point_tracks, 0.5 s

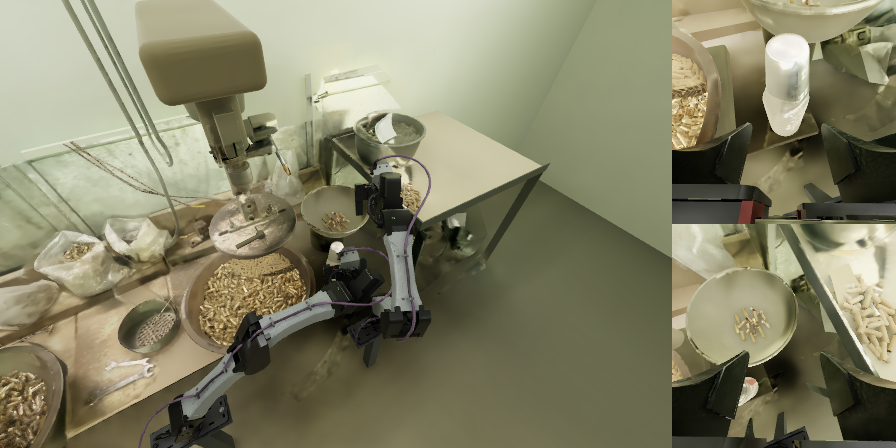R 121 -73 940, -14 -40 91, 99 -12 10, 87. L 18 163 978, -23 -48 85, 97 -16 17, 87. Camera 999, 0 -70 -72
0: (383.2, 215.4, 0.831)
1: (356.8, 203.8, 0.935)
2: (388.3, 200.2, 0.945)
10: (350.7, 295.6, 0.876)
11: (356.3, 268.6, 0.987)
12: (326.1, 274.3, 0.969)

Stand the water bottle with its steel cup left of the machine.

0: (383.2, 215.3, 0.831)
1: (356.8, 203.7, 0.935)
2: (388.3, 200.1, 0.945)
10: (347.9, 294.6, 0.911)
11: (353.7, 268.9, 1.023)
12: (324.5, 274.2, 1.004)
